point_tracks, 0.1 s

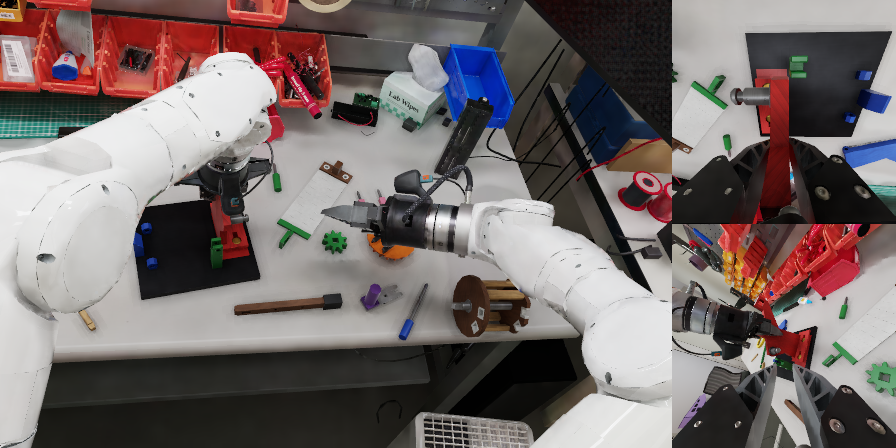R -7 -9 901, -94 -12 30, 29 15 95, 18. L -196 -50 949, -26 35 90, -94 14 -32, 12. Camera 858, 18 -58 -79
0: (405.9, 227.5, 0.865)
1: (327.7, 216.1, 0.883)
2: (334.8, 219.9, 0.919)
10: (224.2, 161.8, 0.841)
11: (208.8, 195.1, 0.944)
12: (228.1, 192.6, 0.954)

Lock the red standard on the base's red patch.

0: (405.9, 227.6, 0.865)
1: (327.7, 216.1, 0.883)
2: (334.8, 219.9, 0.919)
10: (224.2, 163.2, 0.844)
11: (212.4, 195.9, 0.949)
12: (224.4, 194.4, 0.955)
